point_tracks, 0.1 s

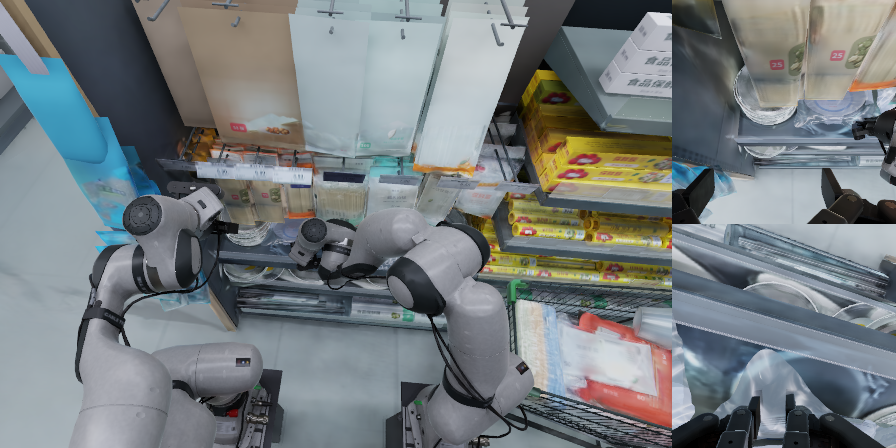R -100 81 1286, -12 19 98, -97 18 -15, 22. L -325 11 943, 2 7 100, 100 8 -2, 89. Camera 1196, 3 -55 -83
0: (310.4, 241.4, 1.169)
1: (314.4, 244.8, 1.290)
2: (303.1, 247.0, 1.283)
10: (197.4, 225.2, 0.823)
11: (235.8, 229.7, 0.942)
12: (195.8, 226.2, 0.944)

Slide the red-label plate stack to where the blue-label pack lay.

0: (305.9, 240.0, 1.126)
1: (308.0, 244.6, 1.244)
2: (302.3, 245.4, 1.241)
